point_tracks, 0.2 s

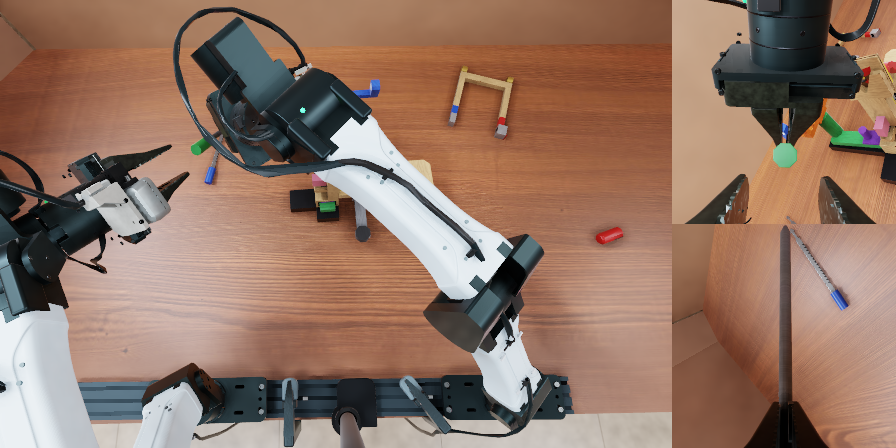R -148 -139 586, -50 -16 85, 41 82 40, 6. L -199 -71 496, 66 -57 49, 41 82 40, 35. Camera 787, 0 -31 -95
0: (261.5, 121.1, 0.484)
1: (226.9, 116.9, 0.581)
2: (236.4, 134.0, 0.592)
10: (72.3, 221.5, 0.437)
11: (182.9, 184.9, 0.507)
12: (156.6, 144.2, 0.485)

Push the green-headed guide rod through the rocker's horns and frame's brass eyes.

0: (261.5, 121.1, 0.484)
1: (228.1, 119.1, 0.582)
2: (235.3, 132.0, 0.590)
10: (84.0, 214.0, 0.446)
11: (191.3, 179.0, 0.516)
12: (165.4, 138.2, 0.493)
